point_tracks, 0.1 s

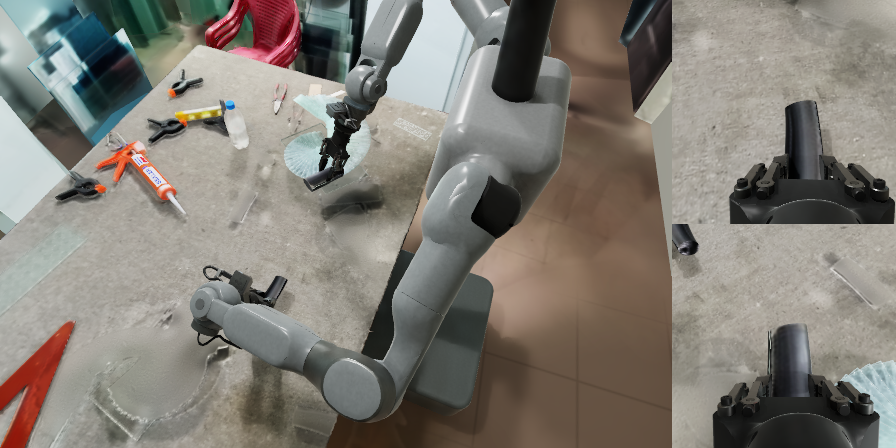R -36 -144 1216, -35 71 61, -56 -69 47, 39. L -180 199 1091, 22 8 97, 88 40 -24, 33. Camera 1097, 0 -54 -84
0: (338.2, 143.4, 1.142)
1: (329.5, 182.6, 1.202)
2: (318.9, 170.3, 1.230)
10: (250.7, 301.8, 0.975)
11: (277.9, 301.6, 1.085)
12: (261.4, 292.8, 1.098)

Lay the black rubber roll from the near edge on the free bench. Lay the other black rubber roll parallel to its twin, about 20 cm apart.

0: (333.2, 145.3, 1.141)
1: (321.2, 180.1, 1.211)
2: (317.6, 175.9, 1.220)
10: (252.1, 296.9, 0.981)
11: (274.5, 295.0, 1.094)
12: (268.4, 291.5, 1.099)
